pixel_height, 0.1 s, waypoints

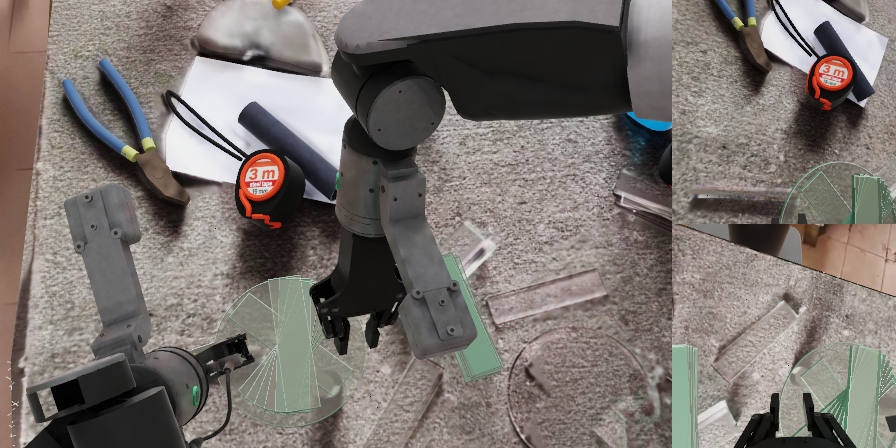R 19 737 209, -8 89 -44, -94 -21 -26, 22. L -106 736 194, 12 91 40, 93 -24 27, 17. Camera 816, 0 92 40, 100 0 0

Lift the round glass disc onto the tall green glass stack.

R412317089499502504497 L301332088502504495497
